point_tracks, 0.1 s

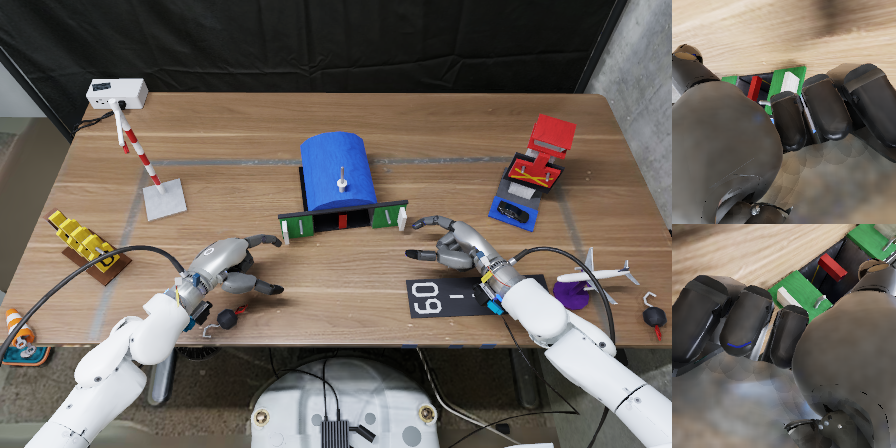R 163 41 903, -81 25 53, -28 63 -72, 70, tips -91 -124 224, -87 -207 225, -38 -138 130, -17 -140 127, 0 -150 119. L -125 93 886, 60 36 71, -11 -84 53, 86, tips -68 123 219, -70 226 218, -22 148 125, -2 150 121, 15 159 110. Camera 869, 0 -53 -85
0: (472.8, 230.1, 0.839)
1: (419.0, 230.0, 0.936)
2: (412.2, 259.2, 0.870)
3: (-0.091, -0.124, 0.224)
4: (-0.087, -0.207, 0.225)
5: (-0.038, -0.138, 0.130)
6: (-0.017, -0.140, 0.127)
7: (0.000, -0.150, 0.119)
10: (227.6, 251.2, 0.801)
11: (273.0, 247.3, 0.914)
12: (275.0, 294.8, 0.858)
13: (-0.068, 0.123, 0.219)
14: (-0.070, 0.226, 0.218)
15: (-0.022, 0.148, 0.125)
16: (-0.002, 0.150, 0.121)
17: (0.015, 0.159, 0.110)

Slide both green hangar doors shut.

0: (469.2, 226.0, 0.855)
1: (416.7, 225.9, 0.952)
2: (409.6, 255.1, 0.885)
10: (228.4, 246.7, 0.817)
11: (272.8, 243.2, 0.931)
12: (274.8, 290.5, 0.873)
14: (-0.070, 0.225, 0.218)
